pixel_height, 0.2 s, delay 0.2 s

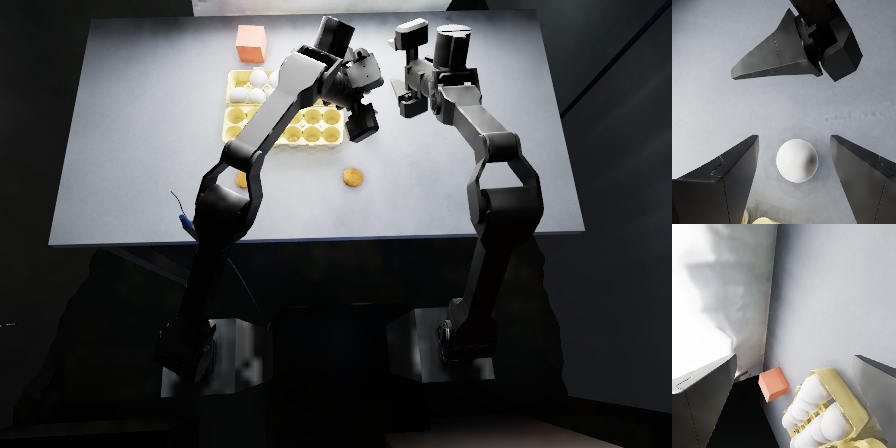R 122 728 595, -46 49 74, 16 86 -48, 79. L 71 747 508, 60 76 26, 29 11 -95, 46. Camera 841, 0 95 30, 100 0 0

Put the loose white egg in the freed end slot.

R393062112500500500501 L368101095500500500502
